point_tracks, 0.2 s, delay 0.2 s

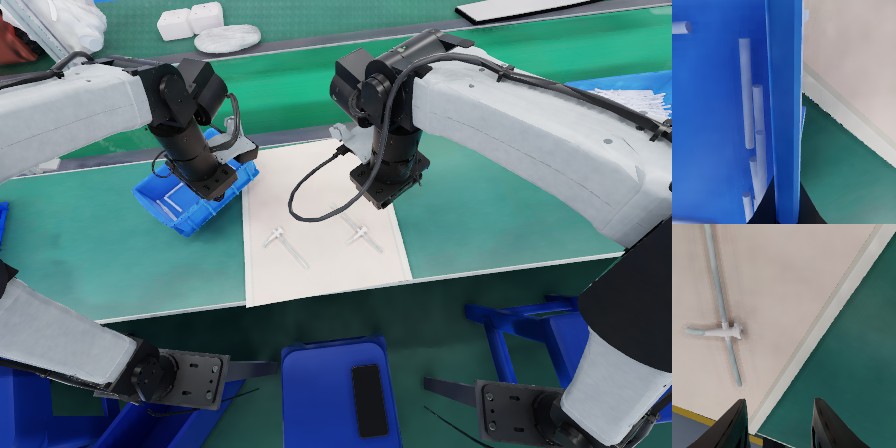R 81 -46 510, 5 39 92, 78 -60 21, 33. L -222 -55 566, -4 41 91, 77 59 -24, 4. Camera 556, -5 -41 -91
0: (392.8, 154.1, 0.400)
1: (372.4, 206.1, 0.504)
2: (395.6, 188.1, 0.515)
10: (192.2, 154.6, 0.457)
11: (221.9, 198.1, 0.564)
12: (213.3, 190.9, 0.569)

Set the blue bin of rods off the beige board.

0: (354.2, 164.6, 0.433)
1: (343.8, 213.7, 0.536)
2: (364.7, 196.1, 0.548)
10: (171.0, 146.9, 0.450)
11: (202.3, 188.0, 0.560)
12: (193.0, 183.5, 0.562)
